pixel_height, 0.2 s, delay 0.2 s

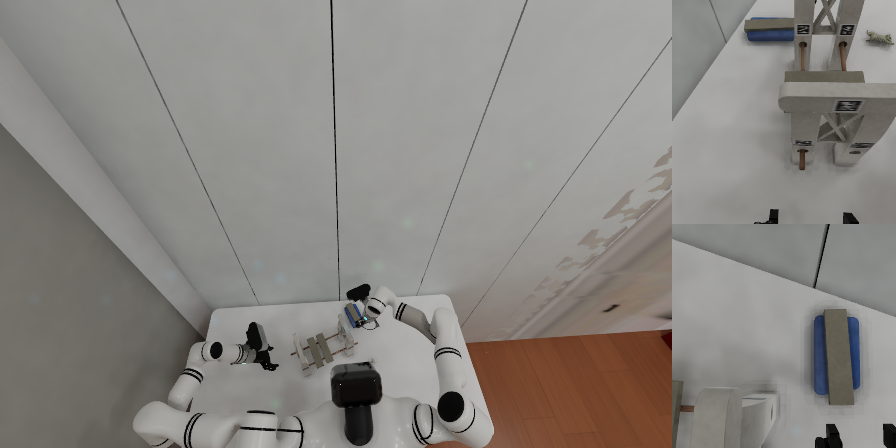R 92 1249 528, -9 98 19, 90 0 43, 43. L -273 1209 378, 34 91 23, 40 8 -91, 61. Camera 1355, -2 75 66, 100 2 0

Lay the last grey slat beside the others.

R363323089506500502501 L272357146500500500501
